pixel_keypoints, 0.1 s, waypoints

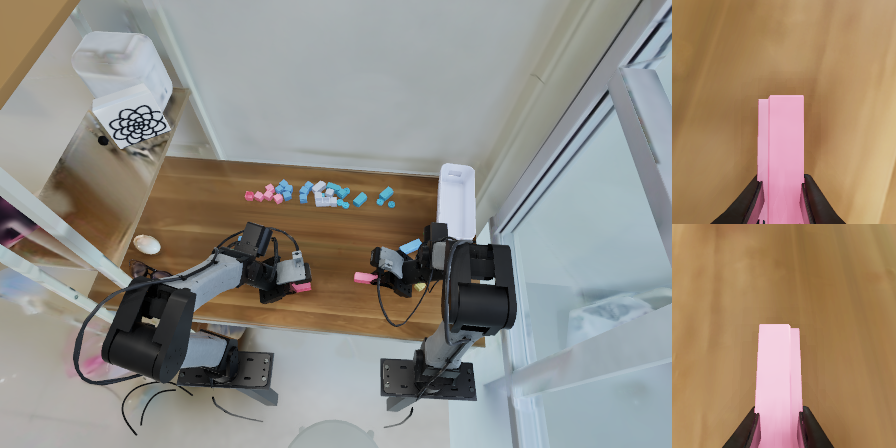R 101 139 984, -75 23 62, 14 -86 49, 19. L -113 159 974, 49 35 80, 19 85 -49, 19. Camera 943, -1 -50 -87

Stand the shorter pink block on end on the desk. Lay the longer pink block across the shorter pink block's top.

R581571498539590502540573498 L425577499456603501454585497
